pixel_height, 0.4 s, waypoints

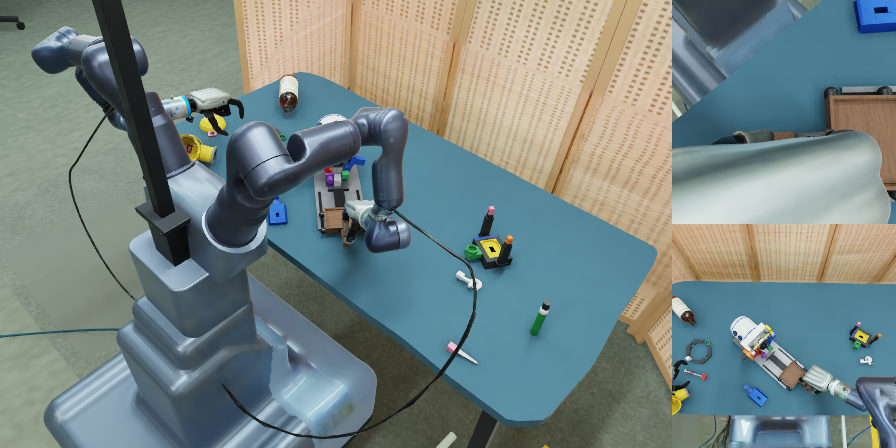R 40 947 947, -50 87 -4, -7 1 100, 17, tips -9 94 114, -27 110 146, -30 77 98, -43 78 81, -58 81 72. L -283 868 1321, 57 82 -5, 56 -35 75, 62, tips -1 82 130, 14 131 150, 17 78 90, 32 83 76, 51 85 69. Camera 994, 1 69 72, 100 -1 0

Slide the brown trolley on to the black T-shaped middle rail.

R346234047501499500483t500500500i500500500r500500500 L233125126500500500497t500499501i500500500
